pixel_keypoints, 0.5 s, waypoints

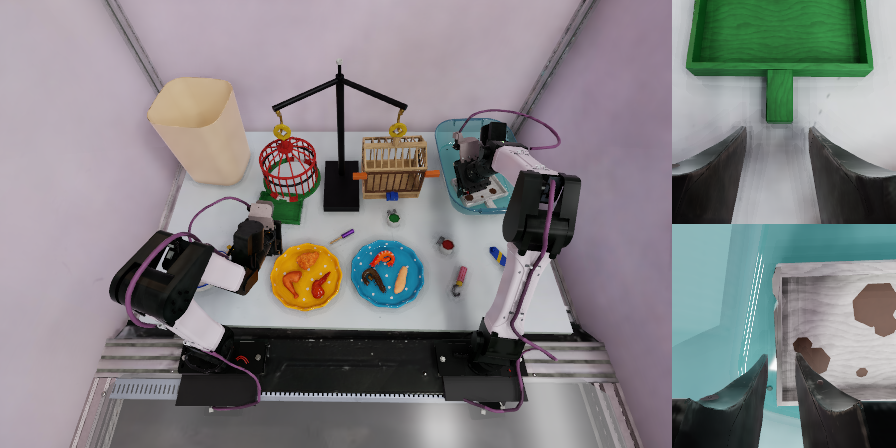R 386 -99 1000, -10 11 99, 96 -25 12, 19. L -188 30 949, 11 -51 86, 99 9 -8, 44. Camera 849, -3 -51 -86

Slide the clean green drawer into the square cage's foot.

R651430453621448458637443459 L427539531451503522427500523
